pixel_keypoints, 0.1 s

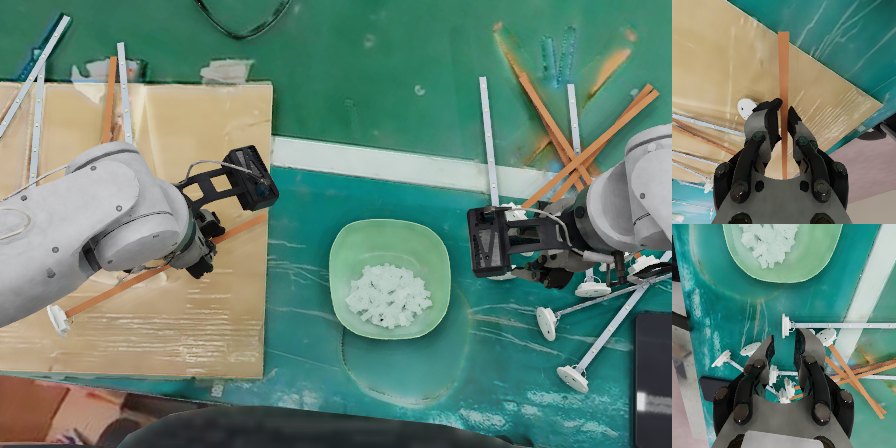R 210 41 962, -39 30 87, -5 -95 31, 25. L -156 28 995, 16 17 97, 48 85 -23, 6. Camera 1017, 0 -26 -96

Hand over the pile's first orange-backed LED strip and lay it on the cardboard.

R746516515681589513677534513 L338515514376550513368529512
